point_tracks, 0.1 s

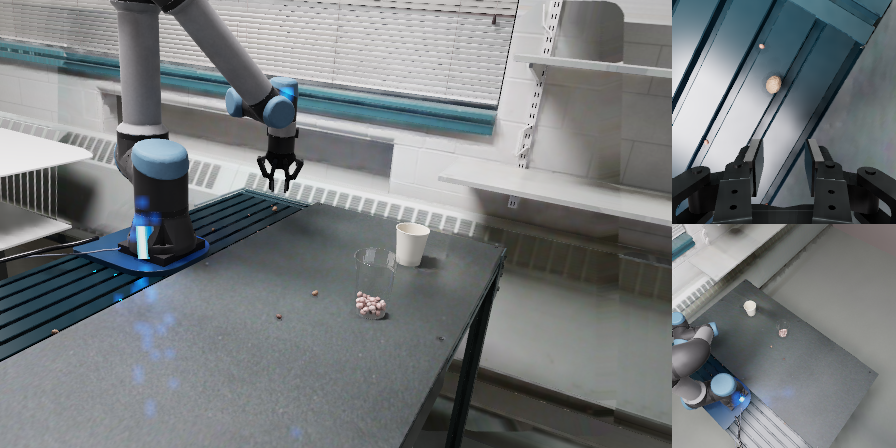R -164 -110 1511, -10 90 42, 99 7 8, 29. Camera 532, 9 -93 -35
0: (281.3, 145.8, 1.461)
1: (270.7, 185.2, 1.510)
2: (287.7, 186.5, 1.513)

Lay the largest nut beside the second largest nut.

0: (278.6, 143.8, 1.517)
1: (268.1, 182.8, 1.558)
2: (284.6, 184.1, 1.562)
